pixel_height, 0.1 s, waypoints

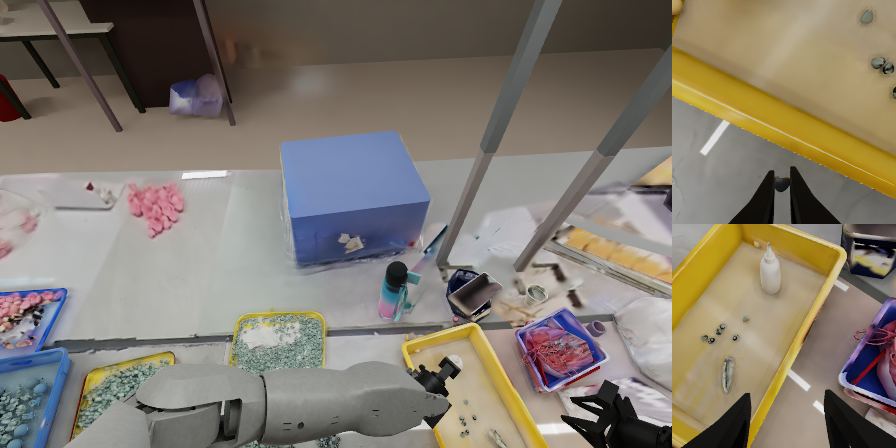R 485 794 149, -48 72 51, 73 0 68, 45. L 195 895 191, 17 98 14, 66 -1 -75, 10. Base. Camera 995, -1 76 64, 100 2 0

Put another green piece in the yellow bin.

R572411201500500500501 L449410100508514489494 B500500499
